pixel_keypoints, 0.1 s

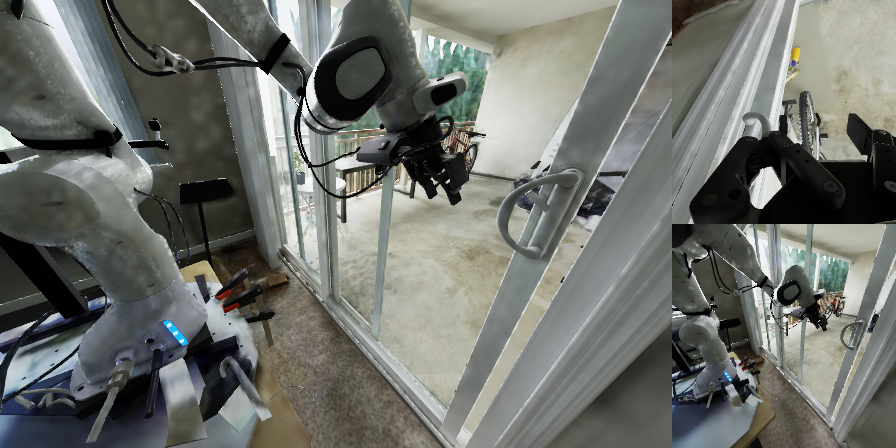R 220 -56 434, 53 74 41, -28 -31 91, 61. Camera 437, -3 -89 -45

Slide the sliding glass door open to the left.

R619404438661486442628470440
